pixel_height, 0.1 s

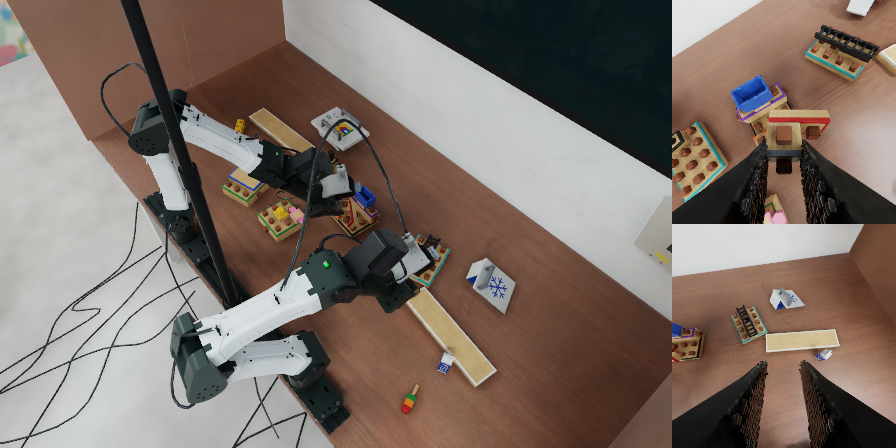R 146 830 454, 63 70 33, 47 -1 -88, 34. L 9 953 747, 62 76 17, 11 14 -99, 31. Camera 1070, 0 81 59, 100 0 0

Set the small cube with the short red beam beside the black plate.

R409284240500500500500 L344217103497490488469
